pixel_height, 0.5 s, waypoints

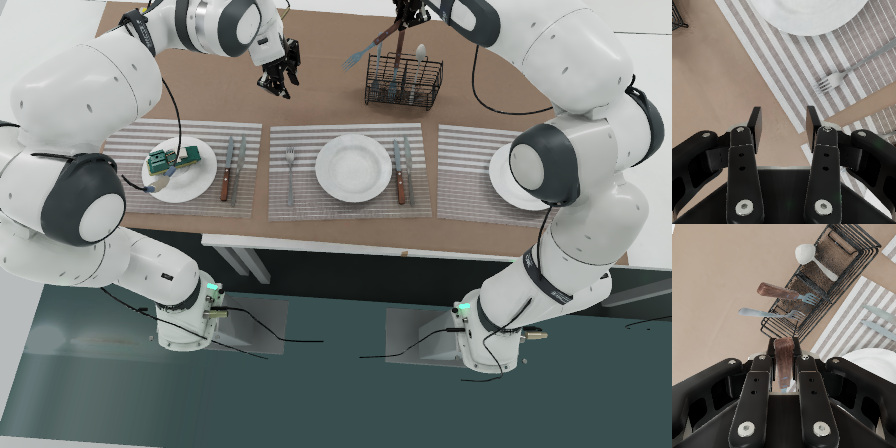R 160 738 788, -12 99 11, 47 16 -87, 16. L -108 803 649, 22 98 -2, -50 9 -86, 40. Camera 1022, 0 94 35, 100 -1 0

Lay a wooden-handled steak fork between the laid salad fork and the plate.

R375040273484534517484 L291061255490459493499
